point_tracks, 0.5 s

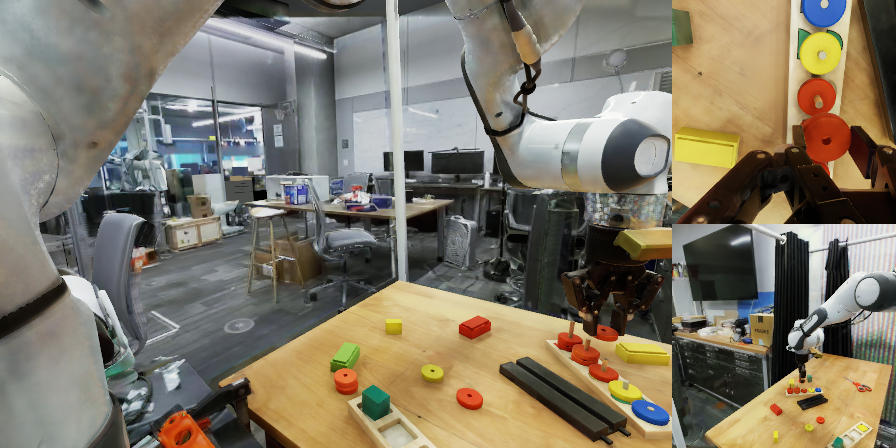R 421 163 527, 4 98 21, -100 3 2, 35. Camera 366, -3 -98 -20
0: (614.0, 254.3, 0.502)
1: (621.4, 326.8, 0.526)
2: (585.8, 327.8, 0.527)

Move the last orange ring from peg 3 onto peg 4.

0: (599.4, 252.2, 0.528)
1: (596.0, 322.5, 0.551)
2: (583.3, 322.6, 0.551)
